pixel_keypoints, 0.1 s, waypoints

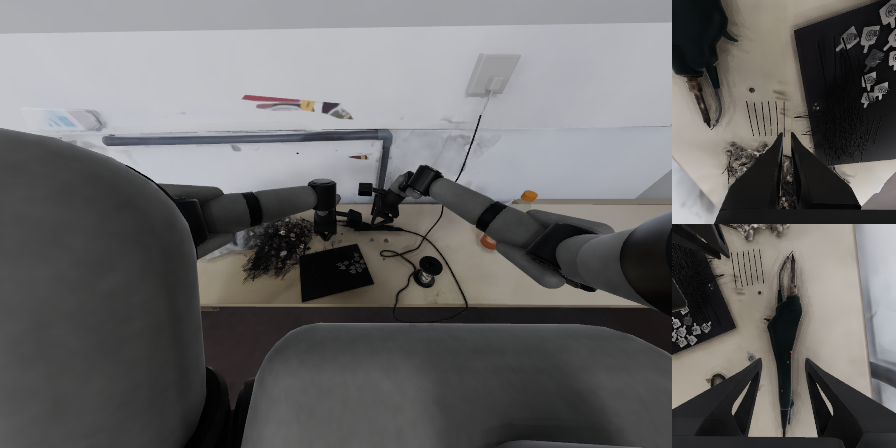R 129 -18 723, -42 59 69, 14 -71 69, 52. L -32 43 694, 0 69 72, 1 72 -69, 10. Base. Camera 559, 0 -69 -72

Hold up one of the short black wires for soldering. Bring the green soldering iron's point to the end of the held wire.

R559457502537504502538483502 L489479499491523505491517495 B500500500
